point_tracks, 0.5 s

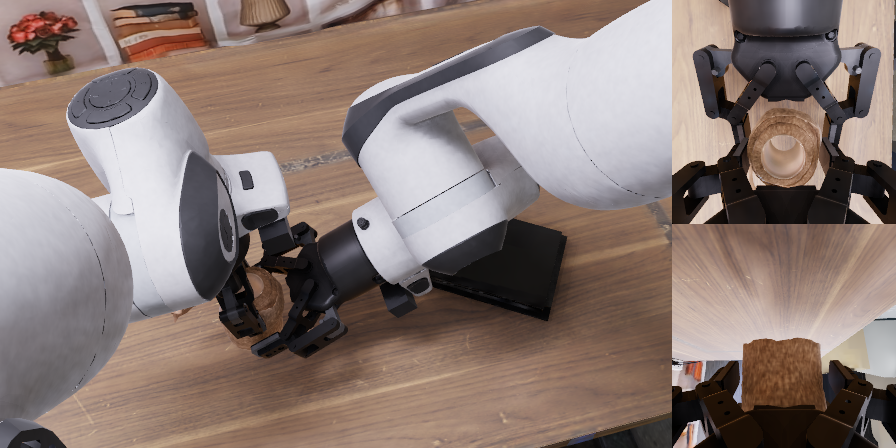R -90 99 881, -83 48 27, 26 78 -57, 78. L -94 78 851, 20 52 83, 26 79 -56, 59. Camera 888, 0 -58 -81
0: (345.2, 263.7, 0.849)
1: (244.5, 278.2, 0.909)
2: (263.0, 354.1, 0.853)
10: (208.9, 240.9, 0.752)
11: (254.5, 329.9, 0.830)
12: (239.5, 267.4, 0.873)

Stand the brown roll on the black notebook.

0: (345.7, 263.4, 0.849)
1: (245.2, 279.5, 0.908)
2: (263.4, 352.2, 0.855)
10: (209.1, 241.6, 0.751)
11: (250.8, 314.1, 0.839)
12: (243.3, 283.3, 0.861)
